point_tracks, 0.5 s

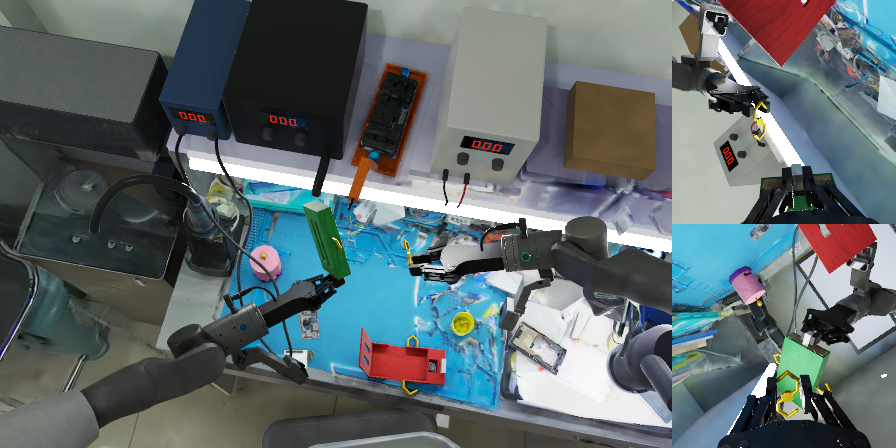R 134 67 938, -92 12 36, -24 55 -80, 22. L 2 90 944, 87 -43 26, -36 -18 91, 10. Camera 1163, 0 -37 -93
0: (492.4, 257.2, 0.895)
1: (419.1, 257.0, 0.955)
2: (415.9, 272.5, 0.921)
10: (272.3, 312.7, 0.913)
11: (334.1, 276.4, 0.958)
12: (340.8, 281.2, 0.930)

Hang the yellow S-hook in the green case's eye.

0: (491.2, 259.7, 0.902)
1: (417.8, 261.0, 0.957)
2: (415.5, 272.7, 0.930)
10: (310.1, 321.6, 0.864)
11: (351.1, 258.4, 0.907)
12: (354.9, 257.1, 0.888)
